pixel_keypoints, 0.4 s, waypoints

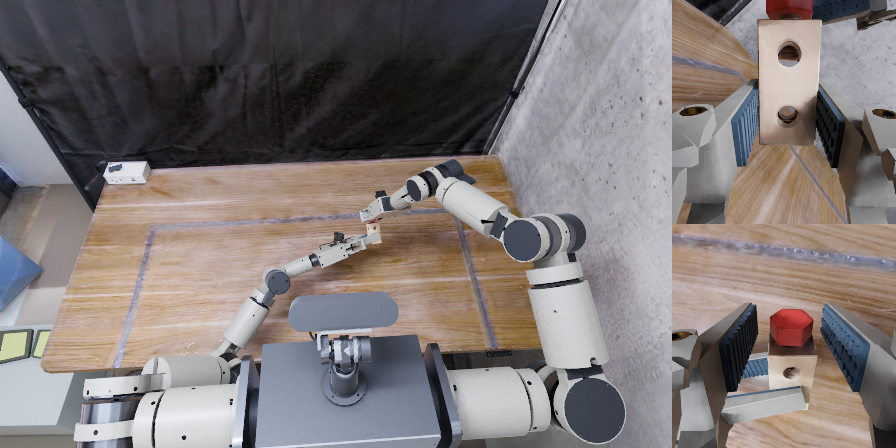R 106 -19 1177, -23 18 96, 95 -15 26, 40. L 108 37 1188, 90 -35 25, 28 4 -96, 29. Camera 1130, 0 -57 -82

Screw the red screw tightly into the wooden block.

R558475464530493463552486469 L500541500538520513535518488
